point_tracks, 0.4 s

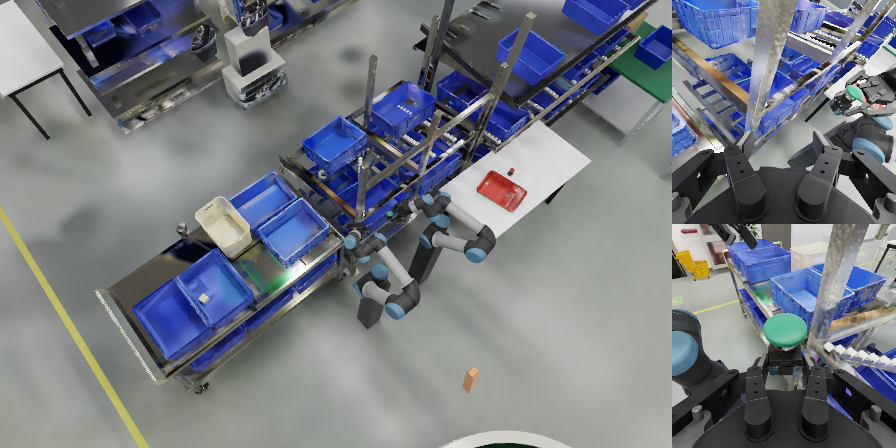R 372 -50 3298, -81 39 44, -18 -88 44, 39. L 167 23 3176, 30 -31 90, 95 -2 -32, 68. Camera 3835, 1 -45 -89
0: (406.7, 209.5, 3.245)
1: (392.1, 220.4, 3.285)
2: (390.1, 212.8, 3.311)
10: (356.8, 233.6, 3.067)
11: (368.2, 227.5, 3.161)
12: (355.1, 227.7, 3.190)

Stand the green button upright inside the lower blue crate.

0: (406.7, 209.5, 3.245)
1: (391.5, 217.9, 3.293)
2: (390.8, 215.3, 3.302)
10: (359.6, 224.2, 3.075)
11: (372.3, 223.5, 3.168)
12: (359.9, 219.9, 3.199)
